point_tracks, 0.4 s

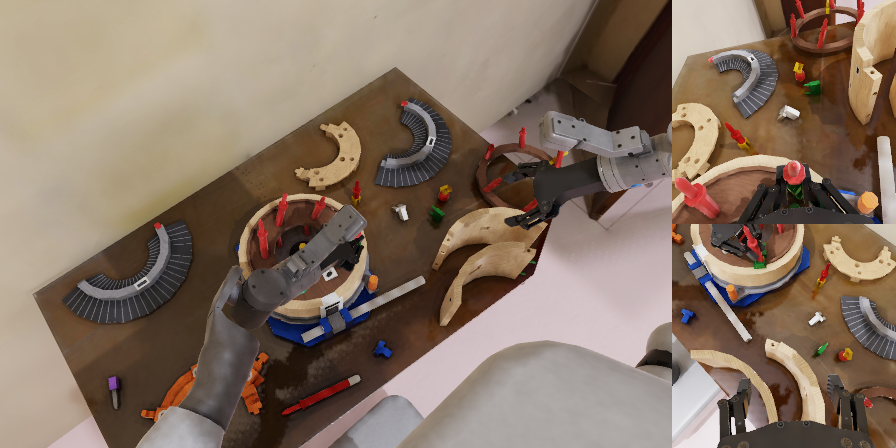R 281 -40 765, -66 23 71, 13 -90 42, 72. L 35 21 866, 58 -34 74, 67 72 -19, 13. Camera 901, 0 -48 -88
0: (590.5, 176.0, 0.680)
1: (513.0, 224.8, 0.746)
2: (511.6, 174.4, 0.785)
10: (314.8, 261.9, 0.777)
11: (361.6, 242.3, 0.863)
12: (349.3, 229.1, 0.869)

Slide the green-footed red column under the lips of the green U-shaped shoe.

0: (590.5, 176.1, 0.680)
1: (513.0, 225.0, 0.746)
2: (511.7, 174.5, 0.785)
10: (312.0, 262.5, 0.776)
11: (356.7, 240.4, 0.863)
12: (349.2, 232.3, 0.867)
